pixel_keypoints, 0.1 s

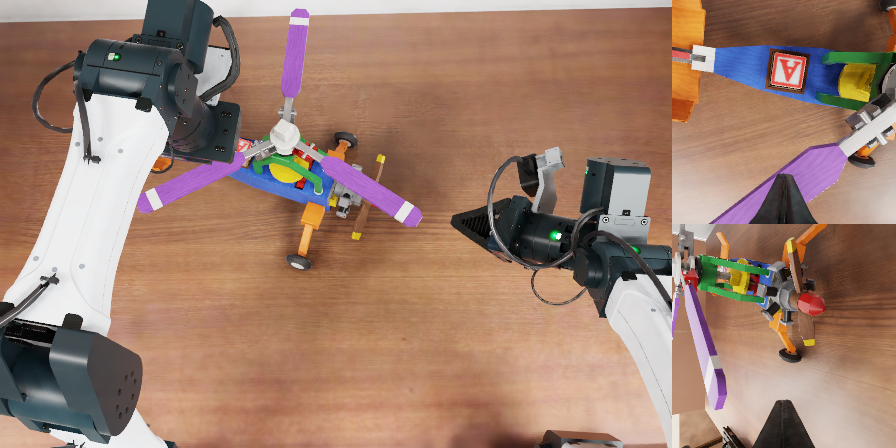R 158 -3 782, -77 -19 61, 55 29 79, 0. L -154 -96 766, 5 10 99, 99 16 -6, 0. Camera 904, -1 -36 -93

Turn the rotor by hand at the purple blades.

R720526500623493500629499500 L345341502382382502366378502
